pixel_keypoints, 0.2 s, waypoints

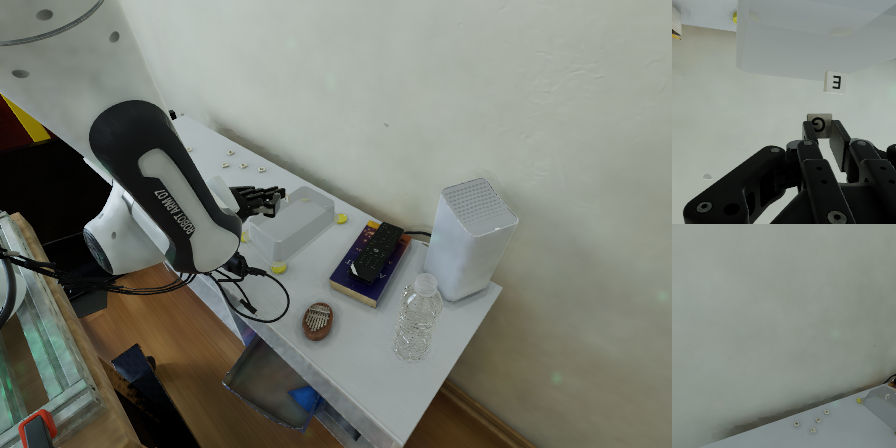R -125 -65 710, 55 -29 78, -83 -30 47, 18. Camera 577, -3 -71 -70

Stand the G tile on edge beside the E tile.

R401484529452468519446463508
